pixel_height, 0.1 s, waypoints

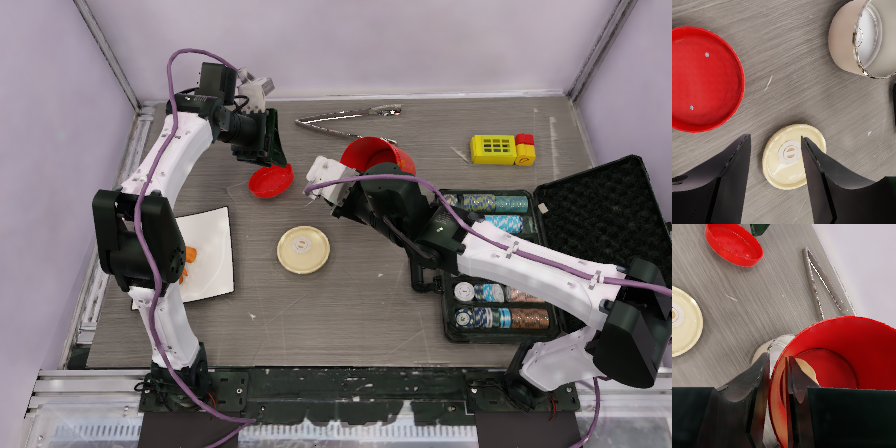R -1 694 479, -57 38 73, 49 -56 67, 11. L -151 779 610, 50 77 39, 86 -39 -33, 36. Camera 943, -3 86 50, 100 3 0

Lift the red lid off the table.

R365156269448520563489 L276162115484542507499
